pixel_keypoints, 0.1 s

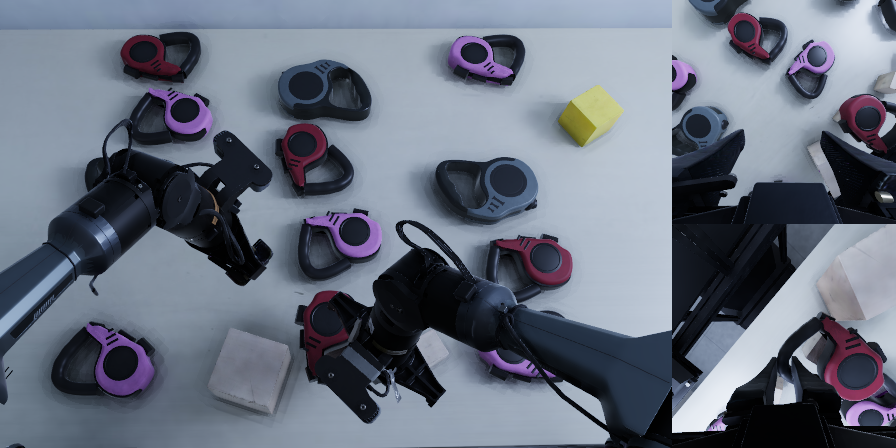R 46 179 757, -12 54 83, -70 -64 32, 21. L -130 14 761, 17 22 96, 70 66 -27, 99. Camera 851, 2 -40 -92

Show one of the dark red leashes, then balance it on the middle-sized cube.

R555662505541730507530713499 L359483500429567499365469501
